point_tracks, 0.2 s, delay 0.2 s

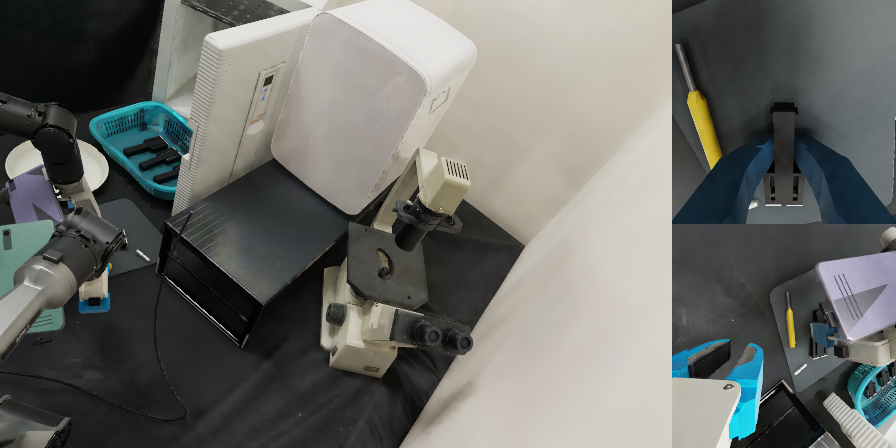R -419 124 850, -42 35 84, -15 -94 32, 22. L -505 36 992, -23 64 73, -43 -74 52, 15. Camera 879, 35 -66 -67
0: (95.5, 276.9, 0.749)
1: (95.0, 307.1, 0.843)
2: (95.2, 283.3, 0.856)
10: (77.7, 201.4, 0.904)
11: (85.7, 235.1, 1.001)
12: (88.5, 248.0, 0.983)

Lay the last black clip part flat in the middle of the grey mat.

0: (95.6, 276.9, 0.749)
1: (95.0, 307.2, 0.843)
2: (95.2, 283.2, 0.856)
10: (77.6, 201.4, 0.904)
11: (85.1, 232.3, 1.005)
12: (89.2, 251.0, 0.979)
